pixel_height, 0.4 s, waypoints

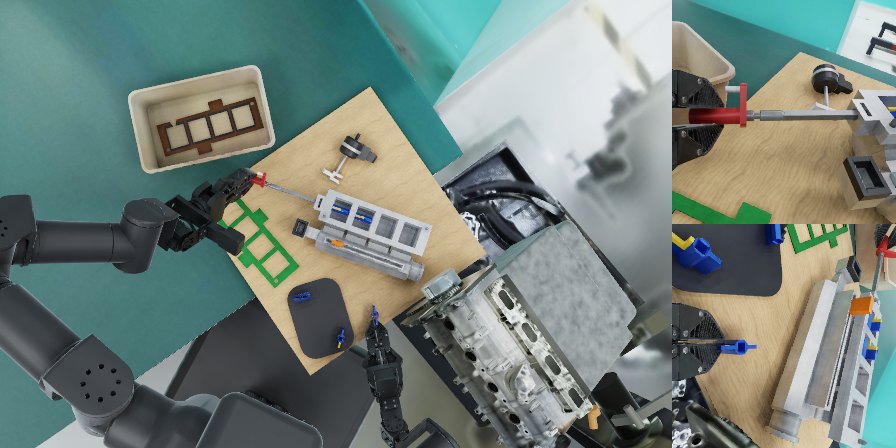R 91 1492 -165, -14 59 79, 98 0 17, 4. L -197 1436 170, 55 66 51, -24 71 -66, 16. Camera 1532, 0 100 5, 100 0 0

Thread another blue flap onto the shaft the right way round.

R379319093490516514496 L249178096500500500484
